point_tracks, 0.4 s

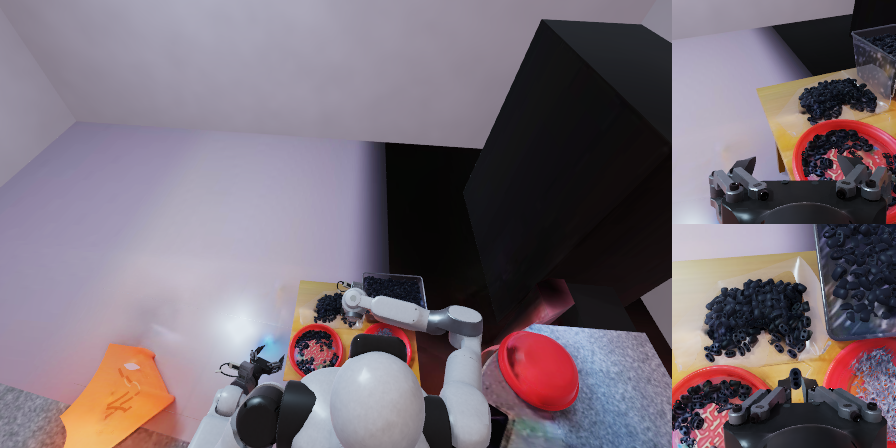R 66 402 1356, 1 44 90, 99 12 -7, 12. L -246 504 1251, 30 -18 94, 92 30 -24, 90. Camera 1483, 2 -65 -76
0: (352.3, 311.5, 1.249)
1: (347.5, 316.4, 1.357)
2: (355.0, 317.5, 1.355)
10: (258.4, 368.7, 1.139)
11: (286.6, 356.0, 1.238)
12: (262.5, 345.0, 1.264)

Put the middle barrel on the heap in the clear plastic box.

0: (363.0, 302.1, 1.275)
1: (358.9, 307.7, 1.383)
2: (363.5, 308.3, 1.382)
